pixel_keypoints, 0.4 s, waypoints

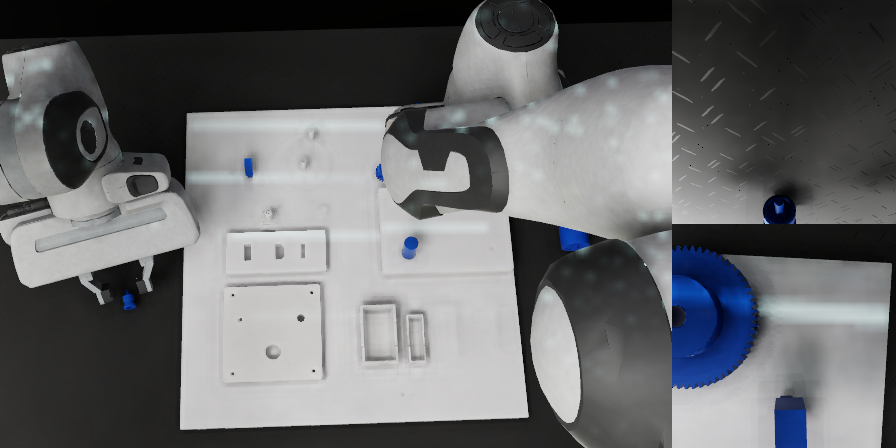R 156 -81 1040, 0 34 94, 100 -8 3, 28. L -240 72 1011, 20 88 43, 96 -26 9, 31. Camera 1006, 0 -33 -95

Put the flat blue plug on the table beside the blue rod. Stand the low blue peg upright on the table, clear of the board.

R647329518610400516654393516 L260466504312597506272613506
